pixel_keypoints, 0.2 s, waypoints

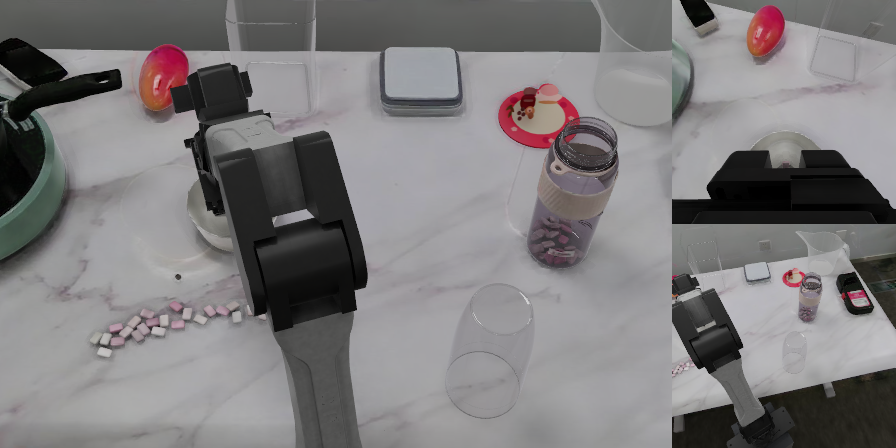R -128 -17 1173, -16 9 98, 95 -25 18, 7. Camera 941, 0 -62 -79

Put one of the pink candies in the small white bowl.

R404464495381485494416472497
